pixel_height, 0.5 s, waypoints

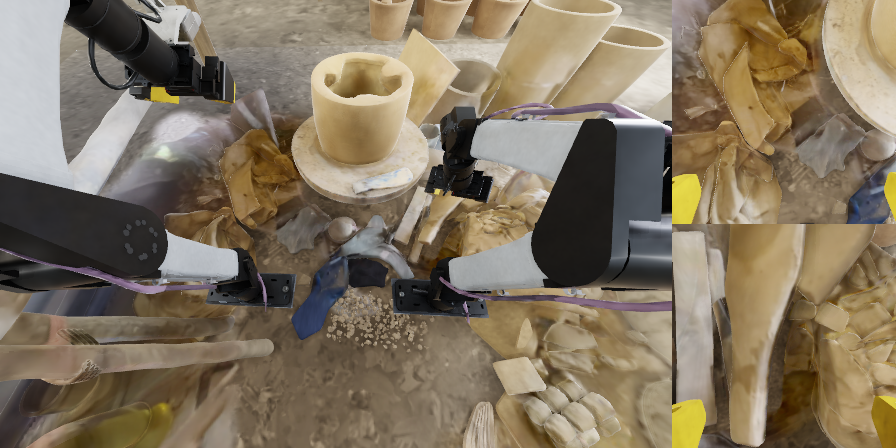R 302 484 340, 41 89 17, 84 -30 -45, 85. L -258 236 390, 1 87 49, 100 1 -5, 94. Camera 737, -3 89 46, 100 3 0

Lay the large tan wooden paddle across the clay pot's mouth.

R442209137499507494499
